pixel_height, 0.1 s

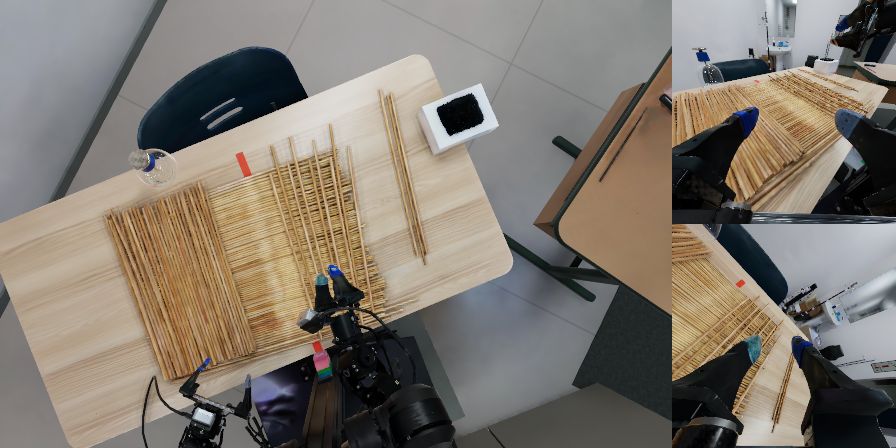R -18 1138 -55, -32 27 91, 54 -73 41, 34. L -238 1221 -277, 36 -3 93, 93 -3 -36, 91. Camera 1356, 0 100 4, 100 0 0

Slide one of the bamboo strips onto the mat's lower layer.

R319268192487508509486
